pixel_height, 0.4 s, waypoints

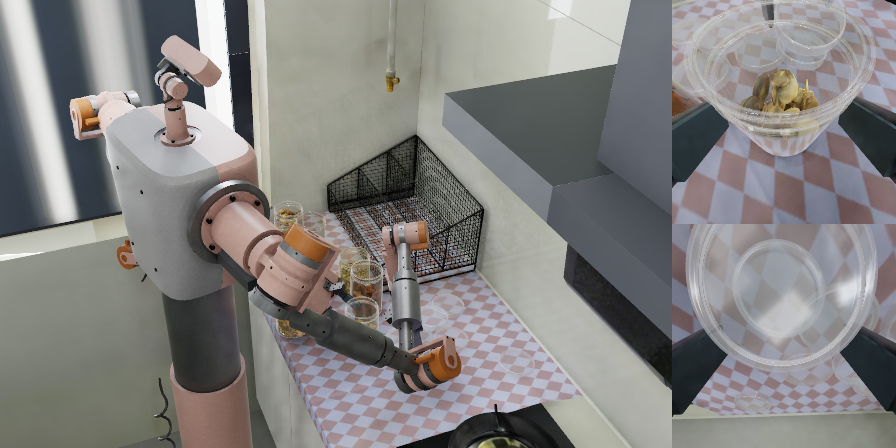R 184 1279 1406, 24 97 0, -18 4 98, 77. L 36 1274 1466, 75 64 -18, -24 0 -97, 78. Camera 1354, 0 56 83, 100 0 0

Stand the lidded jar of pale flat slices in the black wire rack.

R406305149498481520494 L351315080500500500493
